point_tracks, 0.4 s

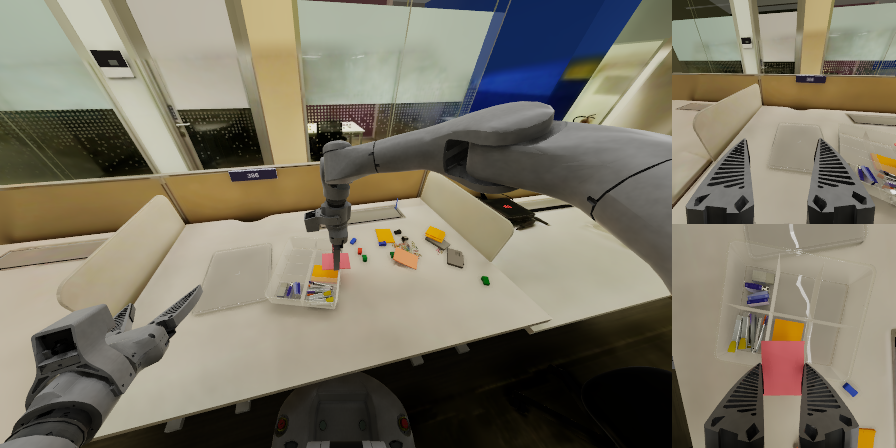R -1 127 687, 0 79 62, -7 -61 79, 71. L -384 170 426, -33 -22 92, 93 -22 28, 119. Base. Camera 631, 0 -78 -62
0: (335.7, 233.9, 0.613)
1: (336.6, 268.7, 0.651)
2: (334.8, 249.7, 0.723)
10: (130.5, 341.6, 0.315)
11: (201.2, 289.5, 0.445)
12: (128.0, 309.9, 0.406)
base: (0.000, 0.000, 0.000)

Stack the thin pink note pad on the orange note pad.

0: (327.9, 234.8, 0.620)
1: (328.4, 267.9, 0.663)
2: (329.5, 251.2, 0.726)
10: (130.5, 341.5, 0.315)
11: (201.2, 289.5, 0.445)
12: (128.2, 309.9, 0.406)
